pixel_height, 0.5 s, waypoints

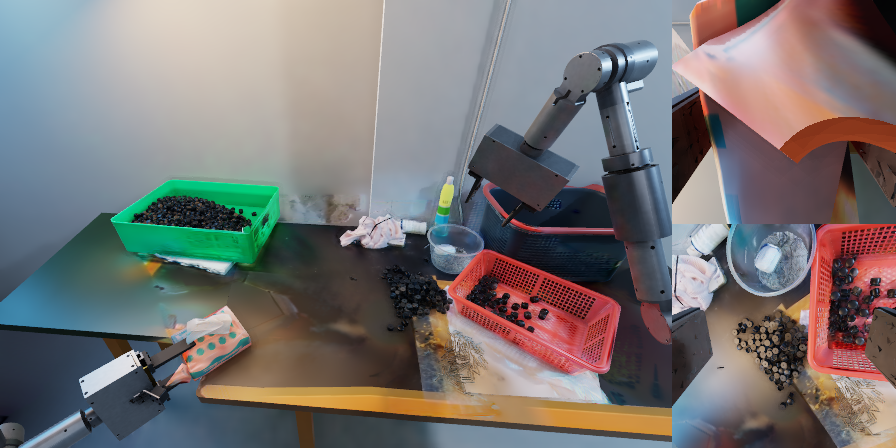R 319 340 573, -3 92 38, 72 29 -63, 78. L -292 579 392, 73 0 69, 0 100 1, 62. Base. Camera 606, 0 55 83, 100 0 0

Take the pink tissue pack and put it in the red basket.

R489208266500500500501 L192356025500500500473 B500500500
